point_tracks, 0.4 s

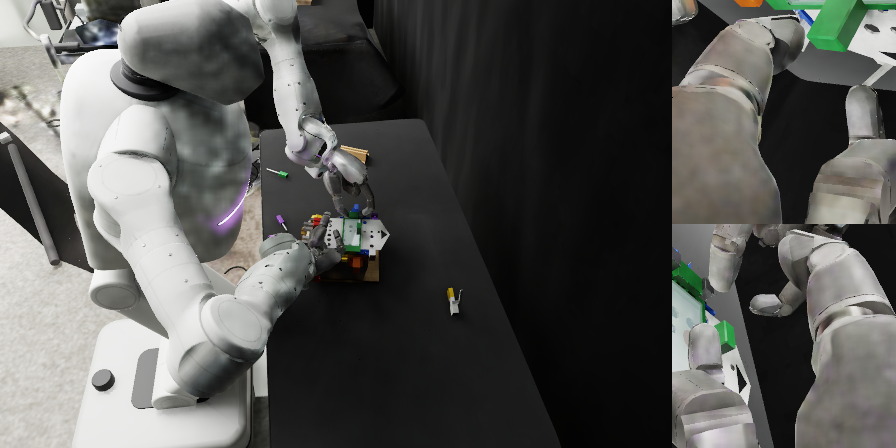R -17 2 1177, 8 -72 69, -30 -68 -67, 48, tips -51 -67 200, -48 -125 200, -24 -78 97, -5 -82 91, 16 -87 80. L 48 -29 1248, 12 96 24, 99 -14 8, 34, tips -47 73 197, -45 115 197, -25 77 99, -5 79 94, 14 83 85. Camera 1058, 0 -69 -73
0: (324.2, 264.2, 1.095)
1: (333.2, 234.5, 1.200)
2: (324.4, 215.1, 1.155)
3: (-0.051, -0.067, 0.200)
4: (-0.048, -0.125, 0.200)
5: (-0.024, -0.078, 0.097)
6: (-0.005, -0.082, 0.091)
7: (0.016, -0.087, 0.080)
10: (350.0, 165.0, 1.219)
11: (365.7, 210.9, 1.250)
12: (344.6, 213.8, 1.246)
13: (-0.047, 0.073, 0.197)
14: (-0.045, 0.115, 0.197)
15: (-0.025, 0.077, 0.099)
16: (-0.005, 0.079, 0.094)
17: (0.014, 0.083, 0.085)

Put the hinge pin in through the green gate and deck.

0: (324.2, 264.4, 1.095)
1: (333.2, 234.8, 1.201)
2: (324.3, 215.0, 1.154)
10: (344.1, 159.8, 1.237)
11: (360.2, 205.4, 1.266)
12: (338.3, 208.6, 1.258)
13: (-0.047, 0.074, 0.197)
